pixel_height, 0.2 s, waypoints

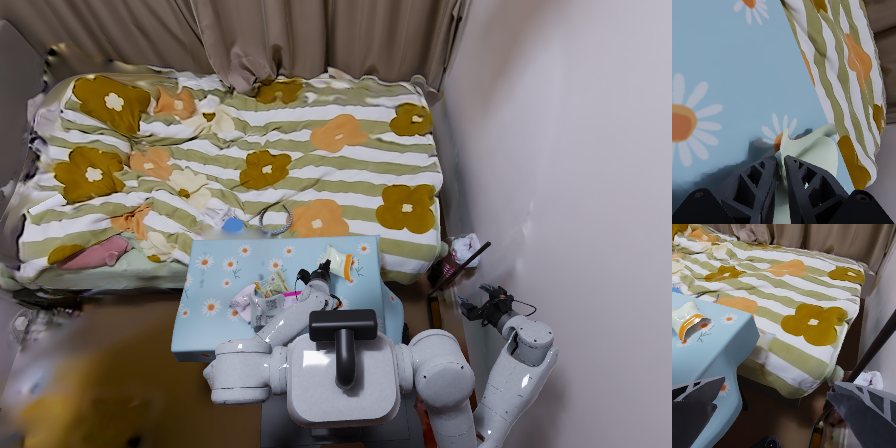R 432 1142 375, -33 58 74, 92 2 39, 79. L -24 1343 537, 7 66 74, 40 -70 59, 4. Camera 1383, 2 88 47, 100 -2 0

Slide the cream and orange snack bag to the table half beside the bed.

L325269040501485500496
